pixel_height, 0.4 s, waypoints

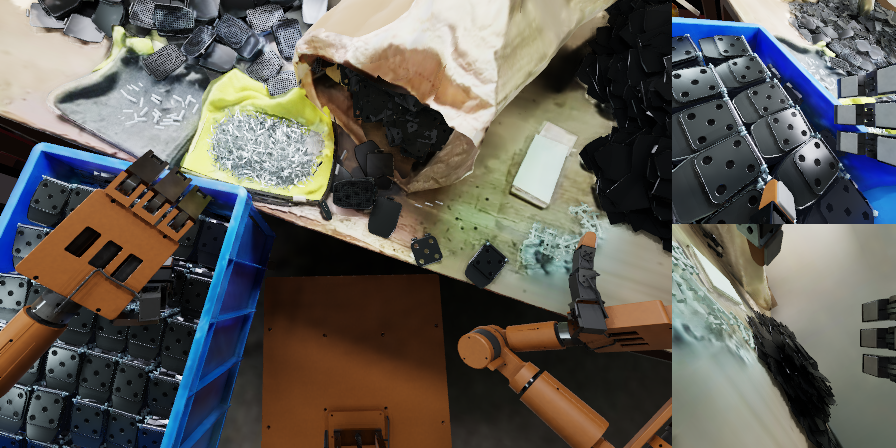R 499 533 58, 0 38 93, -100 -1 0, 114, tips -129 -30 147, -227 -162 111, -204 -195 108, -176 -221 95. L -297 542 67, -45 89 5, -16 -14 98, 85, tips -131 49 137, -177 146 125, -151 173 124, -125 198 113. Camera 636, 1 98 17, 100 -1 0

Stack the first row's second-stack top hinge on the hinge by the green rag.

R623245103i500500500m500500500r500500500 L164237089500501501499t500499501i500500500m501499500r500500500
